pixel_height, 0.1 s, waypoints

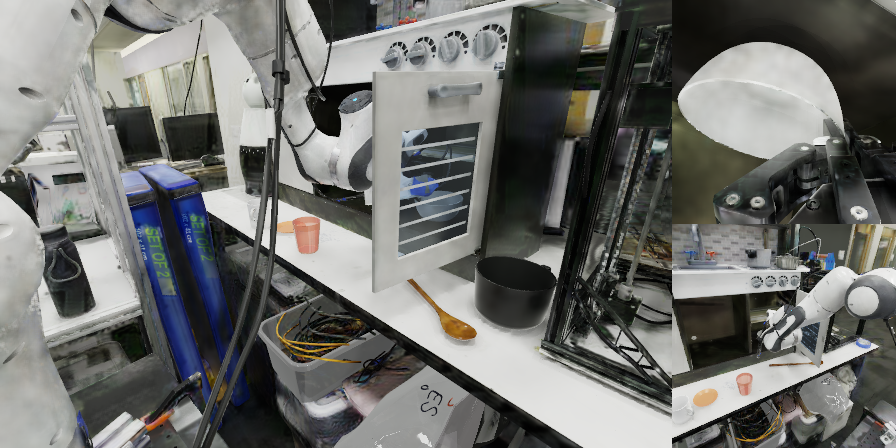R 200 247 820, 48 70 53, -86 27 43, 4. Camera 384, -1 35 94, 100 3 0

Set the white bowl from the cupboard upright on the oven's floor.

R419203125500500500496
